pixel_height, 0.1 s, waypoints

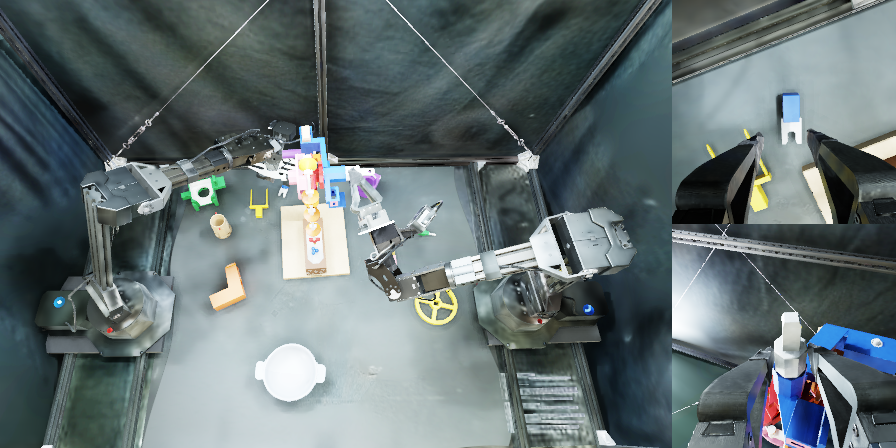R 43 658 409, -34 -36 87, -3 93 37, 24. L -137 991 594, 7 97 22, 95 0 -30, 33. Camera 1043, 1 90 43, 100 -2 0

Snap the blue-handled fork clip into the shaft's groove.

R354175385500500500494 L282180057502501499499
